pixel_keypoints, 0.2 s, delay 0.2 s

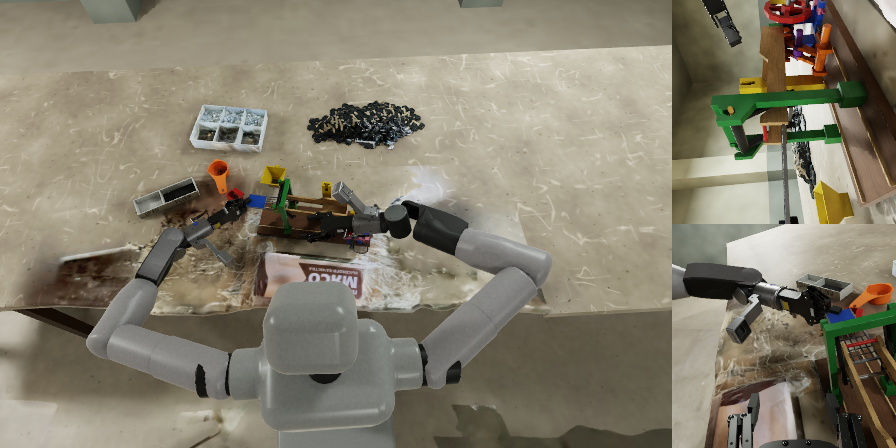R -77 9 1107, -93 7 36, 20 -71 67, 63. L -274 -70 1220, 79 -53 33, -4 48 88, 2. Camera 1145, -1 -48 -88

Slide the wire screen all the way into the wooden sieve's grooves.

R513500500469523497477487502 L382498500416469496416466503
